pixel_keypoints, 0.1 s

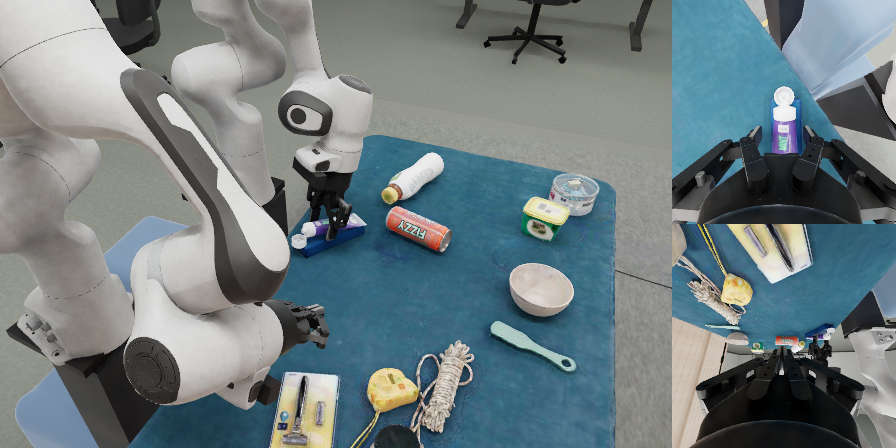R -35 137 804, 44 -2 90, -85 -34 41, 2. L -30 4 1173, -20 84 51, -53 -53 66, 64. Camera 796, 0 -78 -63

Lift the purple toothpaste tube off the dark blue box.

R434657500482637501473630499 L497432500478489498495517502
